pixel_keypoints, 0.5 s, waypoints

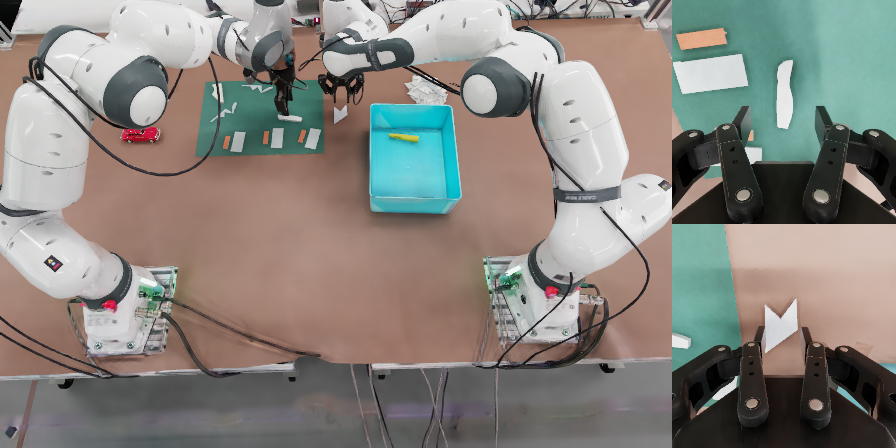R 18 -390 1257, 2 44 90, 100 -3 -1, 36. L -149 -366 1246, 2 43 90, 14 -89 43, 57. Camera 1028, -2 -43 -90

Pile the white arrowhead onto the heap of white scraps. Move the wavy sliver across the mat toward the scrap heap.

R505289537493331534517330534 L450298539456329532453349539
